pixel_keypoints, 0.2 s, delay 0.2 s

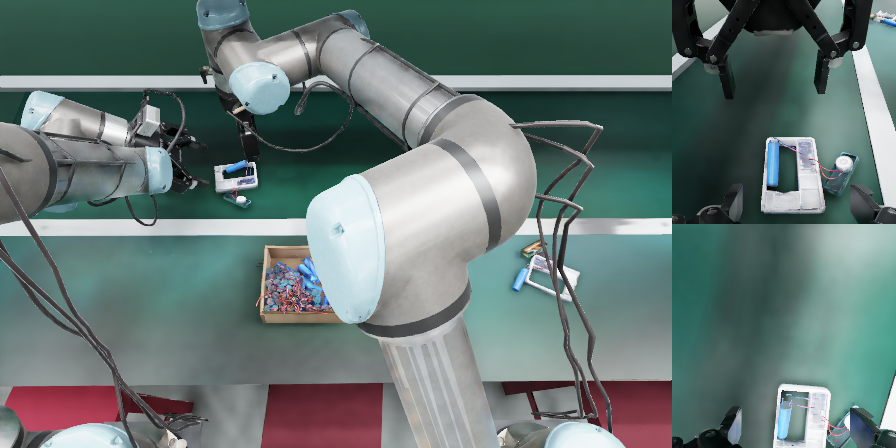R -177 -164 975, -3 50 86, 26 84 -48, 87. L -267 -118 986, 73 21 65, 18 86 -48, 87. Camera 869, 0 -47 -88

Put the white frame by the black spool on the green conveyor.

R406317500410350502419413499 L300362443362427445360359451
